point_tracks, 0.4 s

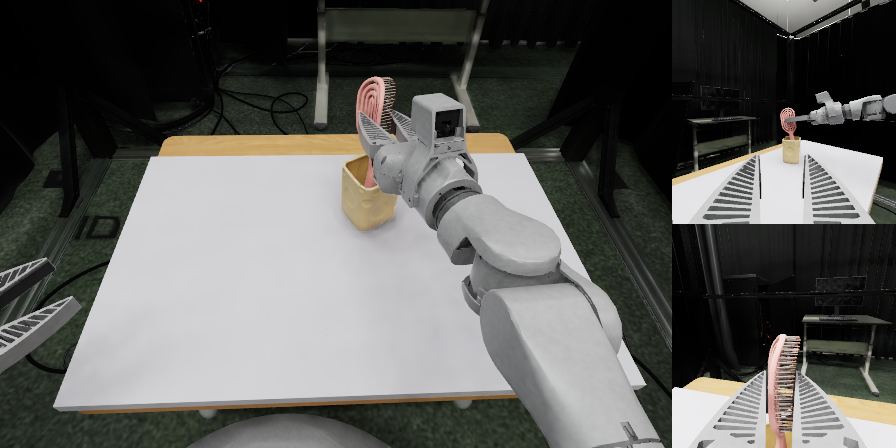R 62 -160 619, -28 -59 76, 96 -18 22, 34. L -294 68 416, 71 -52 48, 71 54 -45, 55. Camera 564, 2 -65 -76
0: (409.4, 155.6, 0.528)
1: (359.8, 121.4, 0.613)
2: (393.1, 117.0, 0.624)
10: (-93.1, 371.9, 0.358)
11: (63.9, 313.9, 0.399)
12: (35.5, 268.8, 0.433)

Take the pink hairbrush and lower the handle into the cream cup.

0: (407.1, 164.6, 0.537)
1: (368.5, 128.4, 0.625)
2: (380.7, 126.7, 0.630)
10: (-93.1, 372.1, 0.358)
11: (64.2, 314.2, 0.399)
12: (35.4, 268.8, 0.433)
